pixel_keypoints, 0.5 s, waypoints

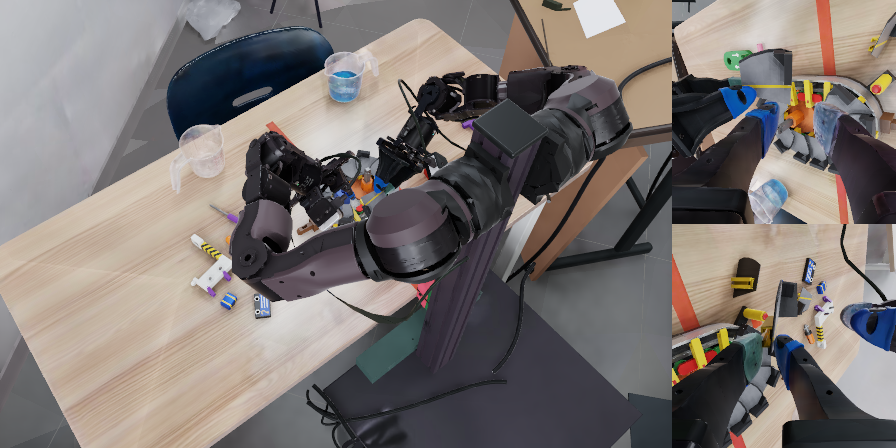R 83 -62 1166, -52 83 22, -60 -16 -78, 8. L 18 -42 1123, 62 33 72, -73 59 36, 24. Camera 1105, 0 -53 -85

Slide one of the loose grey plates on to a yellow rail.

R579369500547452497541449503 L487437527519481526535462528
